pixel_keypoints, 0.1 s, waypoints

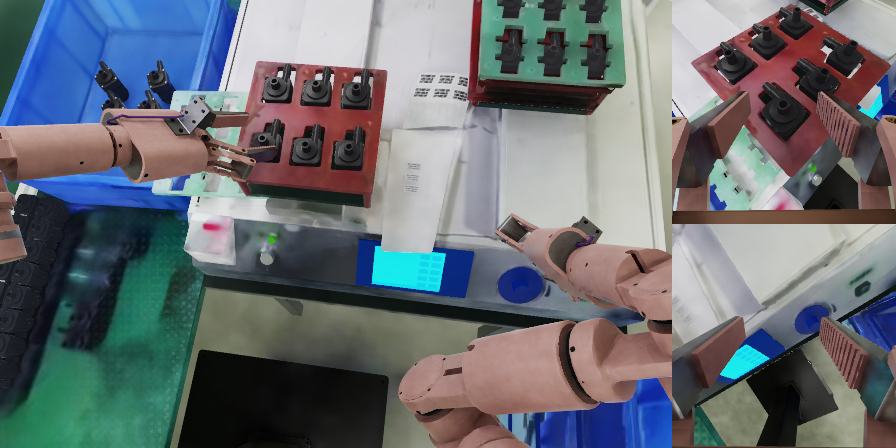R 259 41 632, 11 0 99, 75 66 -8, 65. L -109 -118 636, 61 -20 77, 62 72 -30, 60. Camera 875, -7 -33 -94

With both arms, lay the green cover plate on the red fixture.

R682555545634521533676552540 L319384482418399481390336470
